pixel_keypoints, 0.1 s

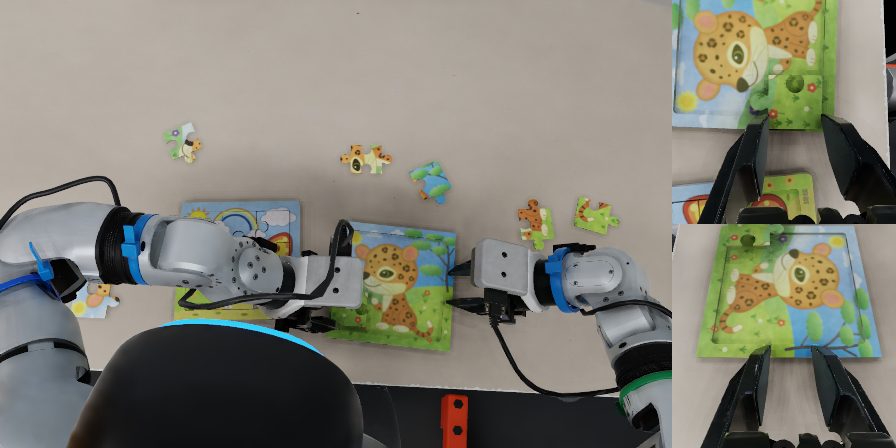R 142 75 668, -74 12 66, 12 -94 31, 31. L -2 93 649, 56 31 77, -6 94 -33, 38. Camera 672, 0 -31 -95

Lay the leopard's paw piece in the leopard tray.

R720593508618632508621575507 L435590503501661503506592500
